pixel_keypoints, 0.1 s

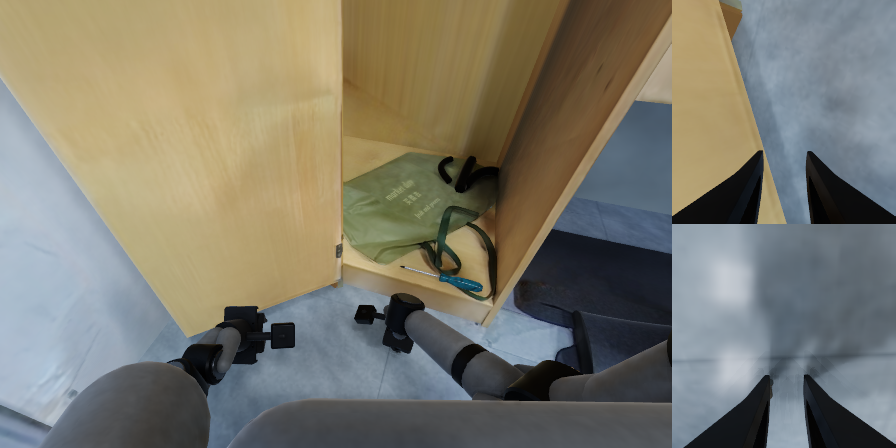R 152 299 824, 1 71 71, 36 -66 65, 21. L -155 219 697, 26 17 95, 3 98 -18, 27. Base. Camera 814, -1 -70 -71

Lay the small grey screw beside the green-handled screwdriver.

R566647501558692504561674498 L395669500426675499427636501 B500500501
